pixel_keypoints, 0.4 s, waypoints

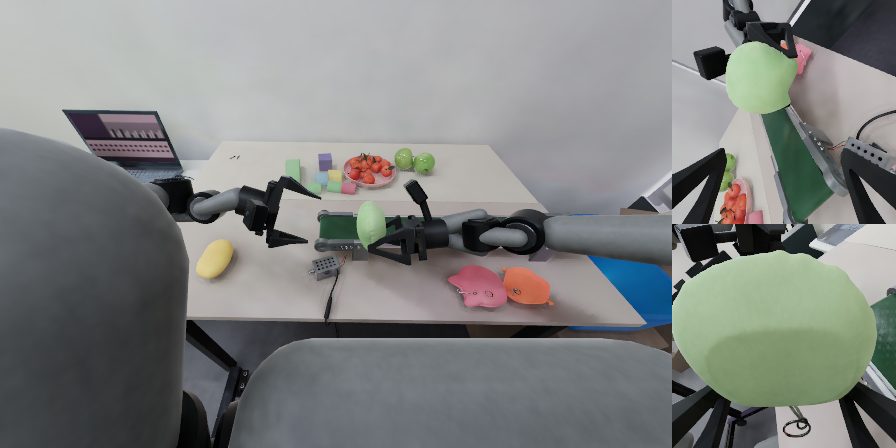R 77 35 480, -97 14 18, 15 -24 96, 78. L -55 -10 476, 94 27 20, -31 93 19, 90. Base. Camera 515, 0 -70 -72

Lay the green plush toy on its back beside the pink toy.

R617498477563556545561523514 L382451482421530537452475525 B500500500
